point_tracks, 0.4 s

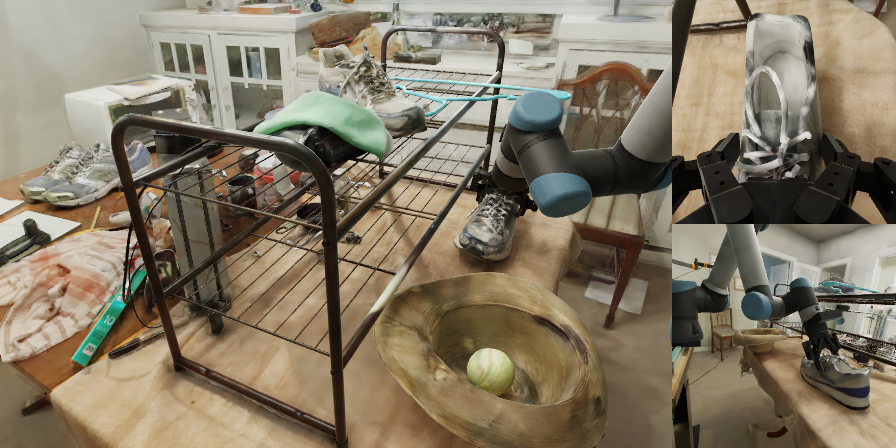R 348 -40 973, 11 48 87, 89 34 -30, 73. Camera 553, -3 -86 -50
0: (513.0, 172.6, 0.869)
1: (478.7, 198.2, 0.987)
2: (522.3, 212.6, 0.959)

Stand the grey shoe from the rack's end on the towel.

0: (513.8, 171.4, 0.859)
1: (476.7, 196.7, 0.979)
2: (525.7, 212.8, 0.948)
